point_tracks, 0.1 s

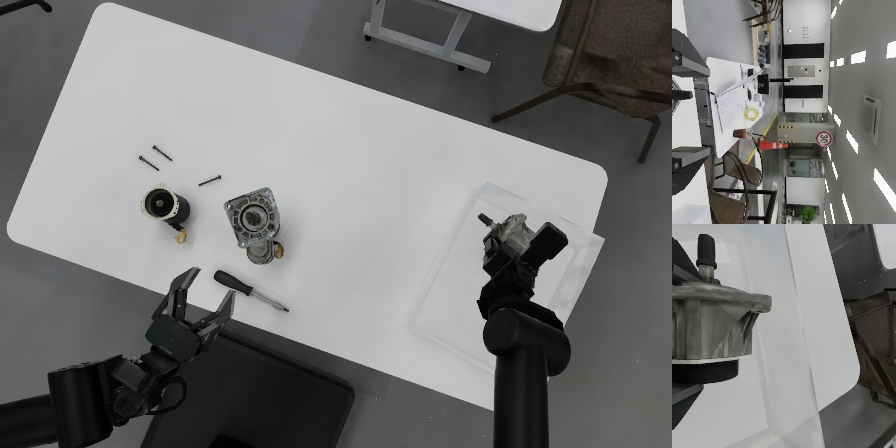R 357 48 1094, 34 -34 88, 78 63 -6, 75. L -194 93 848, 53 -84 8, 85 53 -6, 61. Camera 1156, 0 -10 -99
0: (508.4, 272.8, 0.989)
1: (493.4, 233.2, 1.097)
2: (530.5, 262.6, 1.092)
10: (170.0, 348.9, 0.838)
11: (234.0, 297.1, 0.845)
12: (191.3, 269.6, 0.850)

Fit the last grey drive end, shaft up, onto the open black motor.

0: (514.4, 272.4, 0.948)
1: (506.0, 236.2, 1.053)
2: (527.7, 253.6, 1.052)
10: (169.8, 348.7, 0.838)
11: (233.4, 296.6, 0.845)
12: (191.5, 269.5, 0.850)
